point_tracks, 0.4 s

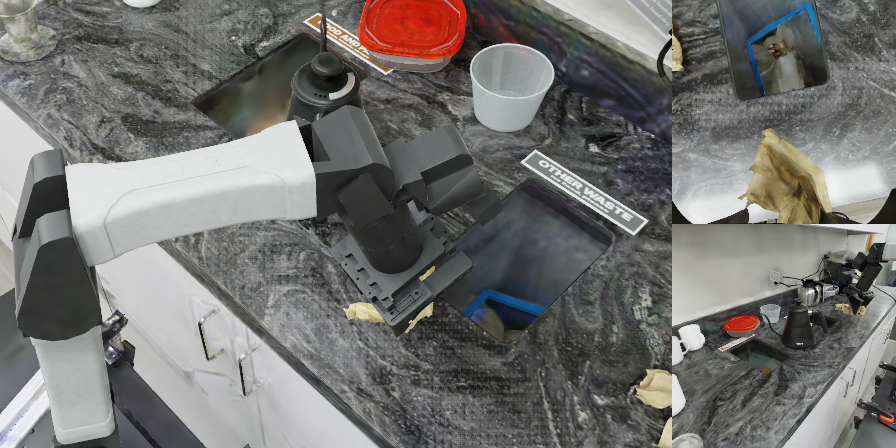R 46 87 872, 28 43 86, 56 66 -51, 59. Camera 841, 0 -63 -78
0: (349.5, 262.8, 0.768)
1: (358.3, 281.0, 0.892)
2: (403.0, 334.8, 0.851)

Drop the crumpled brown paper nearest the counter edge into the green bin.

0: (227.7, 213.8, 0.794)
1: (257.3, 230.6, 0.918)
2: (299.0, 274.6, 0.882)
